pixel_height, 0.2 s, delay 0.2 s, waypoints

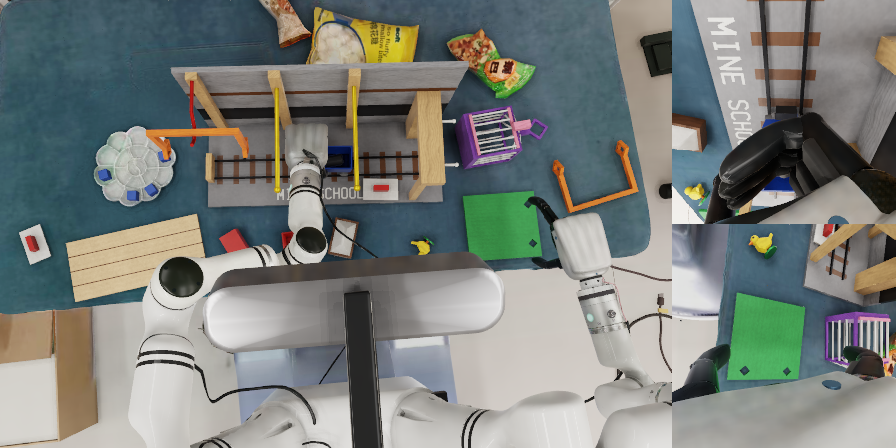R 367 978 135, -42 85 30, -17 -40 90, 105, tips -2 71 141, -9 166 143, -18 70 92, -34 75 80, -51 77 69. L -26 1063 295, 31 95 -5, -2 5 100, 46, tips 0 93 124, 16 134 147, 20 69 88, 37 74 78, 53 78 69. Camera 1127, 0 99 15, 100 0 0

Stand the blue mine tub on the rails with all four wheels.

L324161060500500500454t500499501i500499500
